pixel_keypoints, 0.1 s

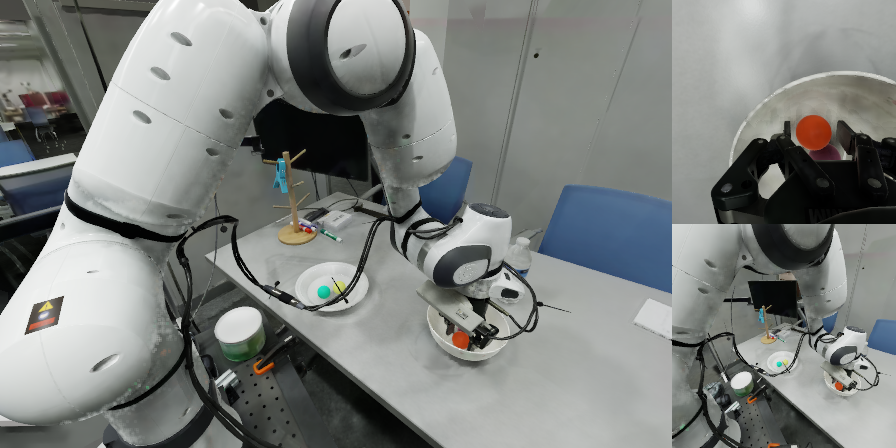R 294 274 688, 6 87 49, -51 -40 77, 56. Camera 625, -6 -87 -49

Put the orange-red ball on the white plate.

R632616502639692497609655505
